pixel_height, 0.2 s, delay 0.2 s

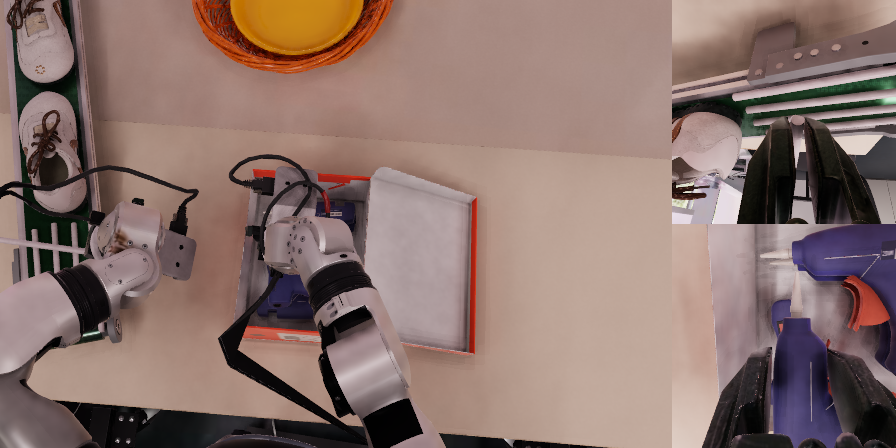R -67 917 278, -13 95 27, 99 16 -6, 30. L -278 874 257, -45 88 14, -15 8 -99, 6. Camera 1002, 0 95 32, 100 0 0

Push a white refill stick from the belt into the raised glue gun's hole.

R278241112493503509470 L095246157500502501494
